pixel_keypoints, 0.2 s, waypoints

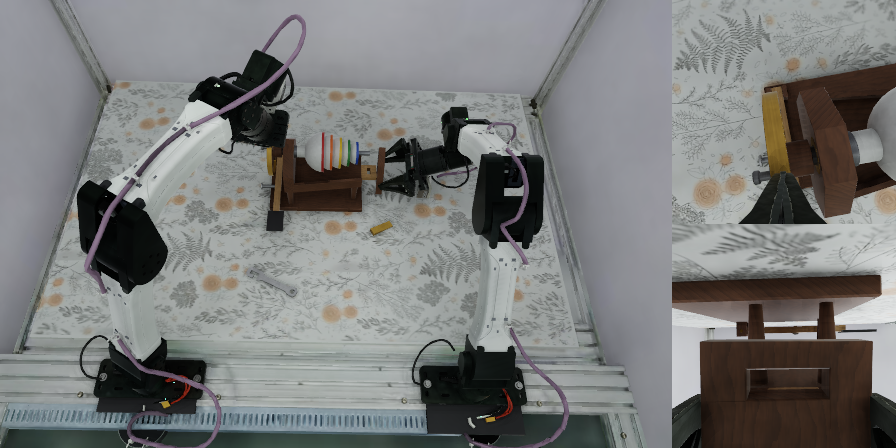R 107 -116 1082, -91 19 37, -3 87 -50, 72. L -133 -179 948, 7 -3 100, 98 18 -6, 0. Camera 956, 3 -49 -87

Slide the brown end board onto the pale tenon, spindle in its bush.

R601404494548406487549441501 L421345501440362501430359501
